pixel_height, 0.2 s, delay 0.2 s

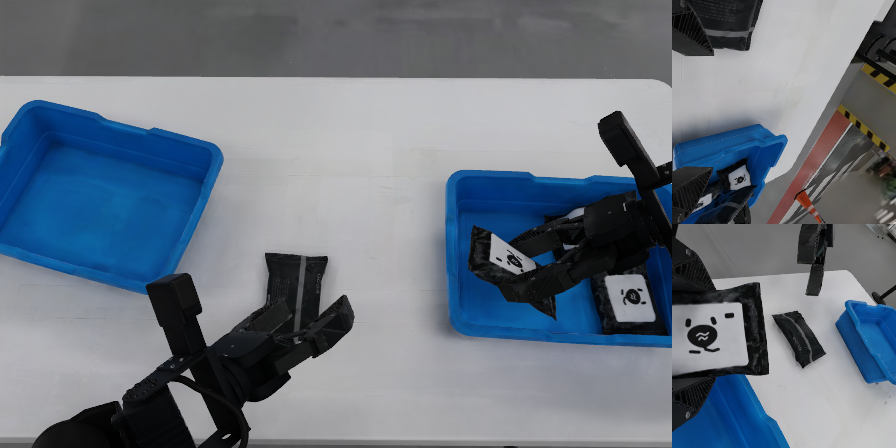R 203 714 309, -80 60 -11, 27 51 82, 71. L -17 719 274, 58 43 69, 73 -64 -22, 96. Camera 845, 0 89 46, 100 0 0

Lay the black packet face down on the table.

R472266167485513527460 L334302151513501471499
